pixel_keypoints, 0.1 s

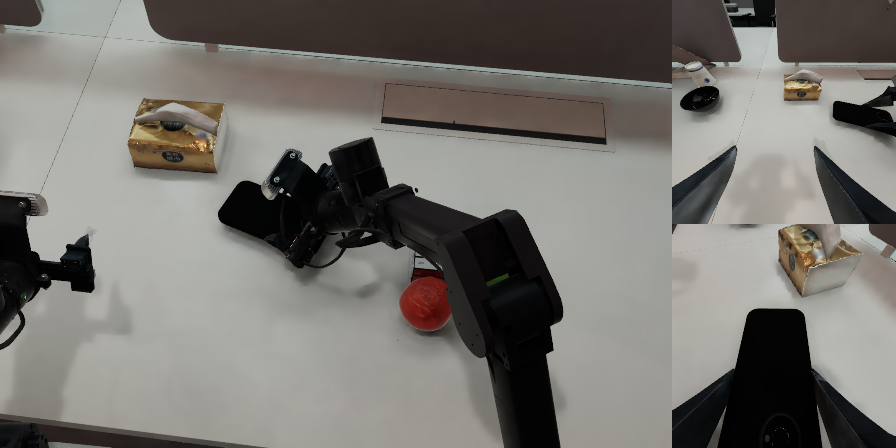R -75 -8 1109, -69 8 72, 44 -74 50, 83. L -357 18 934, 10 -48 87, 99 10 -6, 88. Camera 960, 0 -54 -84

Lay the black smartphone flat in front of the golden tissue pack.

R462478492395527491409475475 L169601500
